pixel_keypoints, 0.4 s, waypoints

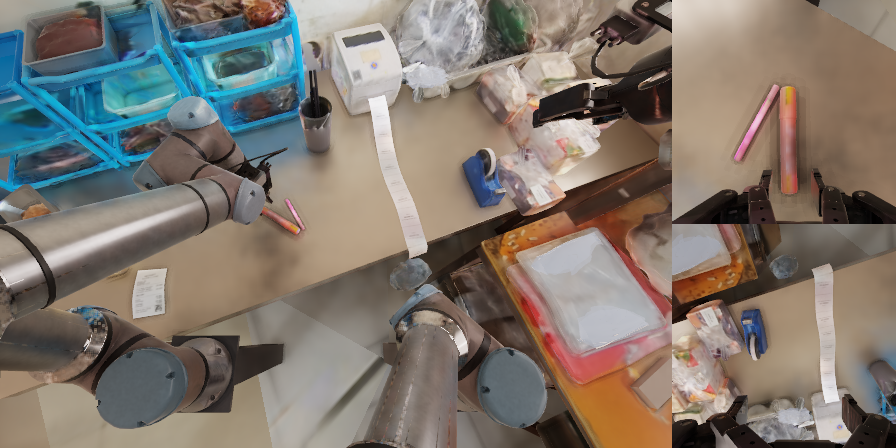R 341 -158 414, -3 -11 99, -100 3 -2, 87. L -203 -51 766, 20 49 85, -56 77 -31, 39. Camera 746, 0 -38 -93

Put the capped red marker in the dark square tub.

R821297500762341500690344500 L413445550427493544439473540
